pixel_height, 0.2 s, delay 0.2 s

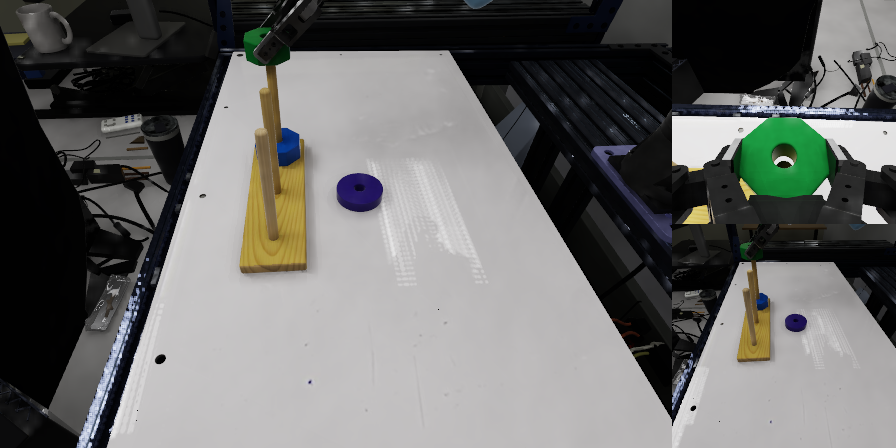R -91 209 538, -71 71 -5, -7 0 100, 55. Camera 411, 0 72 69, 100 0 0

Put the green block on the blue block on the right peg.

R271068165500500500460
